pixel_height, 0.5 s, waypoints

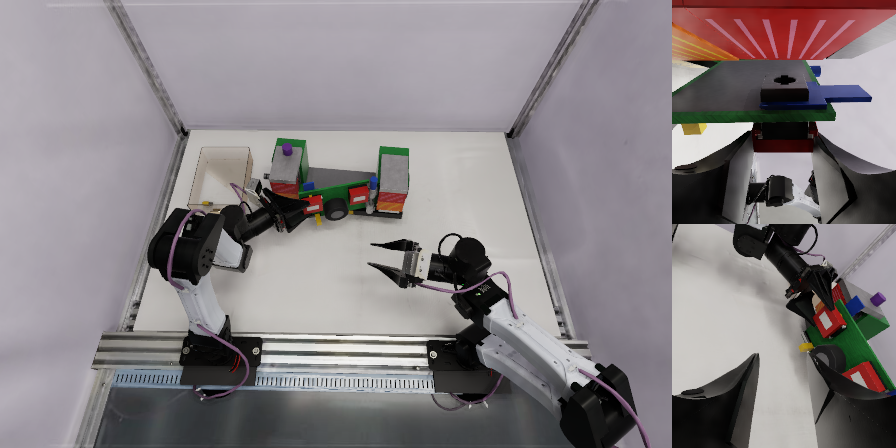R 83 737 345, -98 1 20, 16 -53 83, 41. L -89 812 518, 79 -2 61, -1 -100 -2, 47. Camera 956, 0 87 50, 100 1 0

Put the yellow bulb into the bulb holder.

R375255219500499500501 L304207144500500500523
